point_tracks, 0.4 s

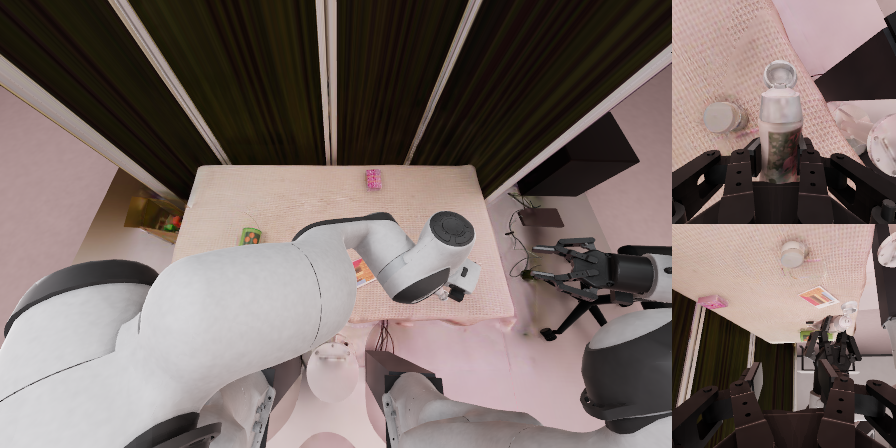R 475 88 548, -82 -8 56, -30 90 -31, 50. L 242 165 656, 17 49 86, -52 79 -34, 23. Camera 834, -1 -40 -92
0: (617.5, 272.2, 0.480)
1: (540.8, 248.0, 0.559)
2: (539.9, 276.7, 0.537)
10: (430.1, 269.5, 0.553)
11: (419.8, 290.2, 0.649)
12: (425.9, 276.6, 0.663)

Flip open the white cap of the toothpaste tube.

0: (624.7, 267.6, 0.472)
1: (544.8, 246.0, 0.557)
2: (545.1, 274.7, 0.532)
10: (435.3, 285.6, 0.640)
11: (422.6, 296.9, 0.743)
12: (425.4, 291.4, 0.750)
